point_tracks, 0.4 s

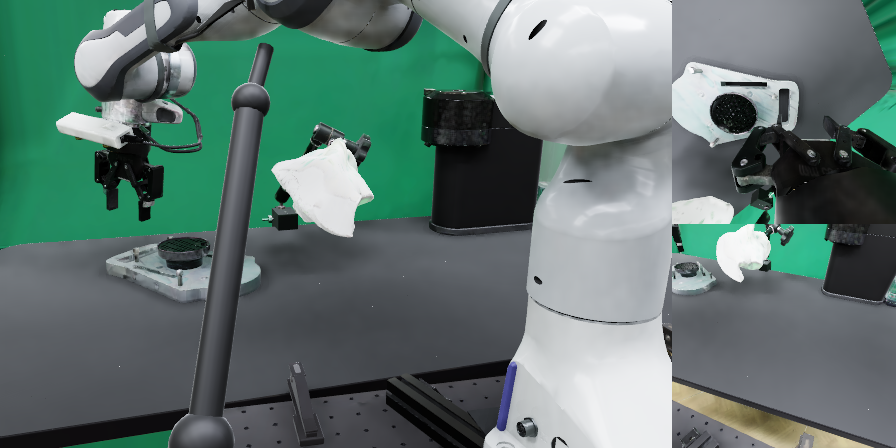R -374 -21 1089, -12 94 32, -87 -25 42, 71. Camera 380, 2 -96 -27
0: (128.4, 146.9, 1.050)
1: (146.7, 218.6, 1.070)
2: (110.0, 206.3, 1.108)

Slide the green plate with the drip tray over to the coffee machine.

0: (129.9, 173.8, 1.067)
1: (142.0, 241.8, 1.092)
2: (117.2, 233.0, 1.118)
